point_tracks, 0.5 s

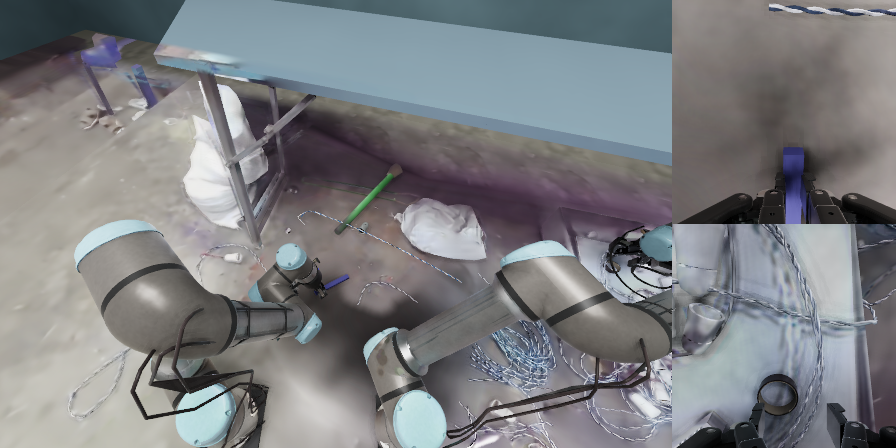R 922 114 908, 10 42 90, -88 -39 28, 55. L -53 236 1033, 24 48 84, -50 -69 53, 16. Camera 979, 2 -62 -78
0: (654.4, 246.3, 0.800)
1: (633.8, 264.1, 0.898)
2: (607.1, 254.4, 0.919)
10: (311.3, 277.7, 0.931)
11: (319.4, 284.1, 1.042)
12: (324.0, 291.9, 1.023)

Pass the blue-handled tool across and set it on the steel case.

0: (604.1, 240.4, 0.780)
1: (578.2, 251.6, 0.893)
2: (559.3, 250.9, 0.892)
10: (320.2, 265.6, 0.894)
11: (329.3, 275.8, 1.000)
12: (331.6, 280.6, 0.988)
